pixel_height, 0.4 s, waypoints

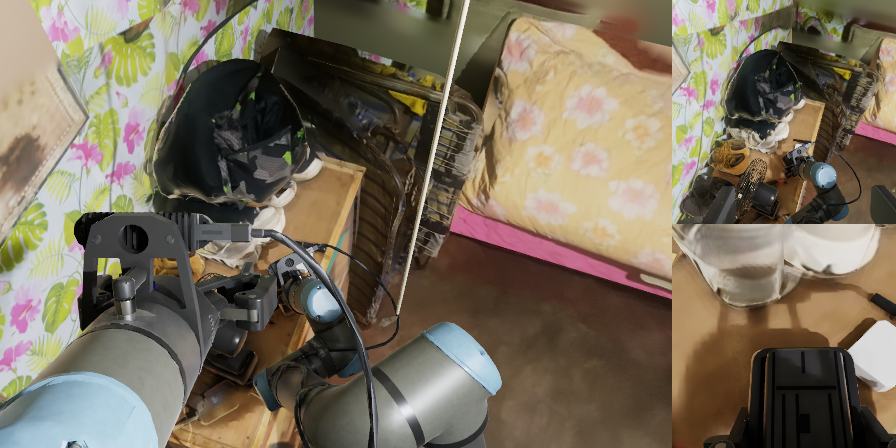R -114 1280 607, -30 81 50, 86 0 51, 69. L -126 498 253, 0 70 71, 100 0 0, 87. Camera 1313, 0 85 52, 100 0 0

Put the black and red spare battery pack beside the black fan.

R294352042501471500483 L200272814500500500500
